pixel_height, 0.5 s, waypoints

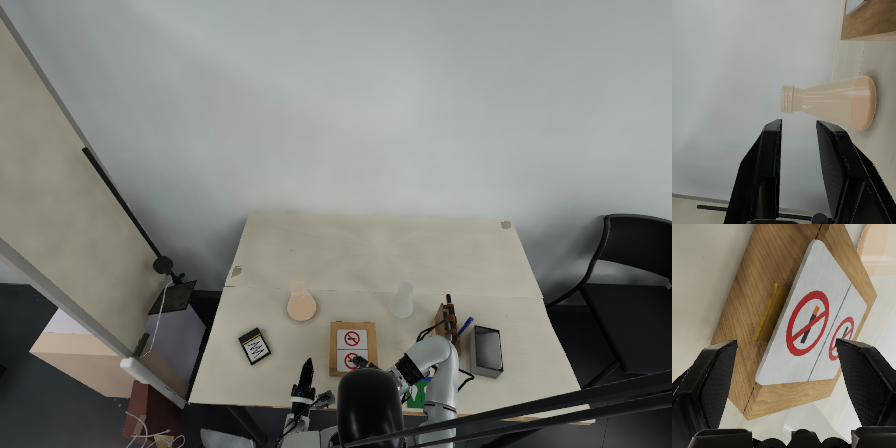R 62 987 346, -35 72 60, -37 -70 61, 61. L -81 960 351, 16 -9 98, 1 100 9, 21. Camera 1077, 0 73 68, 100 1 0

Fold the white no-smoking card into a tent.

R359368092500501501499 L310363117500500500499
